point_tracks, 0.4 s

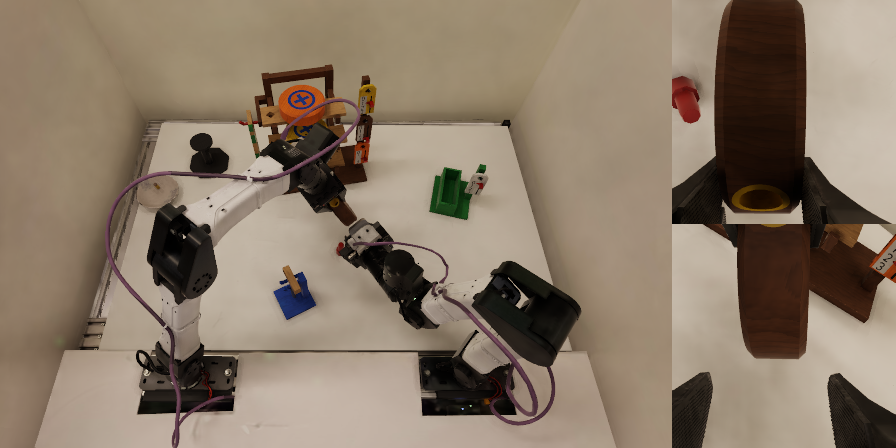R 49 17 942, -51 -70 50, 77 -63 -8, 52. L -5 -54 953, 22 11 97, 78 -62 -11, 34. Camera 964, 1 -50 -86
0: (386.6, 270.2, 0.882)
1: (344.9, 241.1, 0.945)
2: (369.0, 221.6, 0.939)
10: (320.7, 191.4, 0.837)
11: (342.9, 194.0, 0.950)
12: (325.0, 208.2, 0.956)

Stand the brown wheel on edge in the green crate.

0: (378.8, 261.2, 0.896)
1: (339.1, 232.6, 0.960)
2: (362.9, 213.9, 0.954)
10: (320.7, 191.4, 0.837)
11: (337.2, 198.5, 0.952)
12: (330.6, 203.7, 0.954)
